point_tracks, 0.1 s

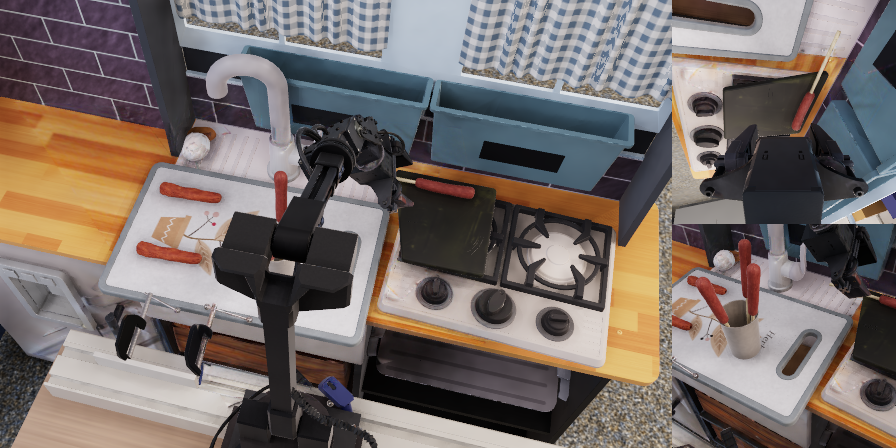R 83 -54 932, 45 27 85, -1 -95 31, 55. Camera 878, 1 -55 -84
0: (361.4, 148.3, 0.830)
1: (402.0, 209.5, 0.920)
2: (399.8, 155.1, 0.944)

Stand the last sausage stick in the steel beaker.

0: (392.8, 141.2, 0.843)
1: (416.3, 208.1, 0.936)
2: (418.5, 154.8, 0.961)
